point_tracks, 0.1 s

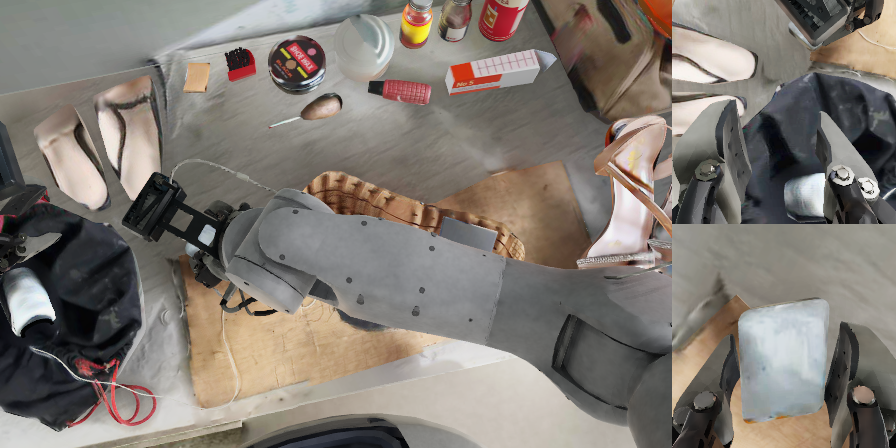R -153 23 961, -44 -1 90, 49 -84 23, 52. L -291 -6 792, 64 -11 76, 42 88 -23, 40. Camera 956, 0 -26 -96
0: (243.6, 247.2, 0.853)
1: (194.4, 268.8, 0.952)
2: (225.7, 218.1, 0.969)
10: (-80.1, 231.9, 0.701)
11: (55.1, 245.0, 0.785)
12: (35.0, 192.3, 0.799)

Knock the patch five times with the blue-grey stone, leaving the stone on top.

0: (243.2, 243.3, 0.837)
1: (202.5, 251.4, 0.941)
2: (216.7, 228.6, 0.948)
10: (-80.4, 231.9, 0.701)
11: (54.8, 244.9, 0.785)
12: (34.7, 192.2, 0.799)
